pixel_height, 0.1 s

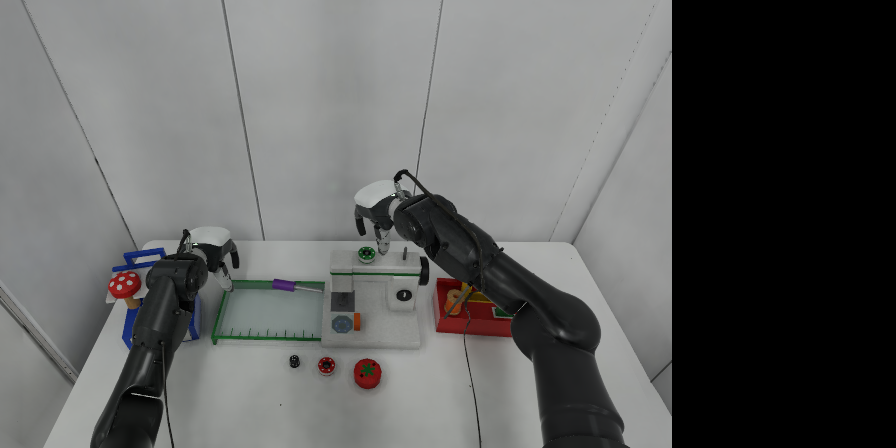R 69 606 613, -22 97 -14, -53 0 85, 53, tips -62 115 175, -56 191 167, -41 122 106, -59 127 97, -85 124 93. L -233 698 600, 15 99 3, 3 -3 100, 52, tips -5 116 188, -5 188 181, 5 124 115, 24 130 113, 45 130 116. Camera 828, -1 67 74, 100 1 0

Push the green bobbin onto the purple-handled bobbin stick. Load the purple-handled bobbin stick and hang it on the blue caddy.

R372241221498500500505t500501500i500500500r500500500l500500500 L247275113500506505497
